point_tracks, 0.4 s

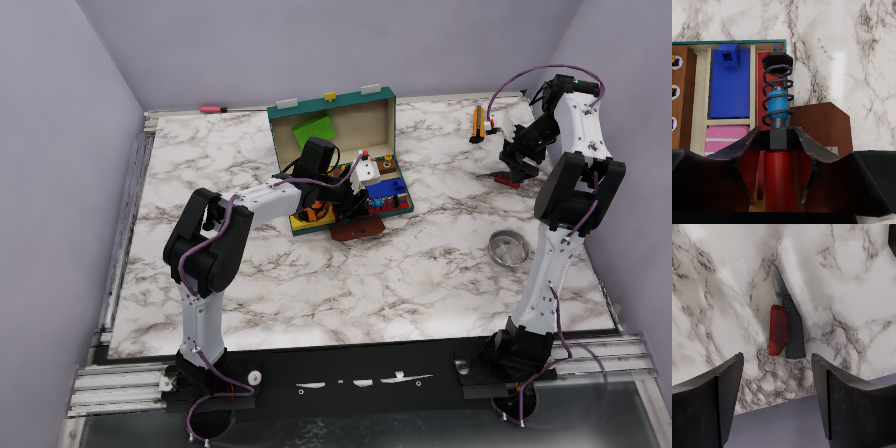R 452 -143 1006, -30 37 88, 30 -84 46, 67. L 69 -47 961, 86 10 50, 19 86 -48, 33. Camera 890, -2 -48 -88
0: (553.0, 140.2, 0.900)
1: (514.3, 180.5, 0.986)
2: (517.6, 153.6, 1.026)
10: (320.7, 197.9, 0.901)
11: (367.1, 213.7, 0.948)
12: (362.2, 195.3, 0.974)

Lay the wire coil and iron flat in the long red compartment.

0: (556.1, 142.2, 0.912)
1: (519.3, 182.4, 0.999)
2: (524.0, 155.7, 1.039)
10: (322.9, 193.6, 0.905)
11: (368.5, 202.4, 0.957)
12: (366.7, 195.4, 0.966)
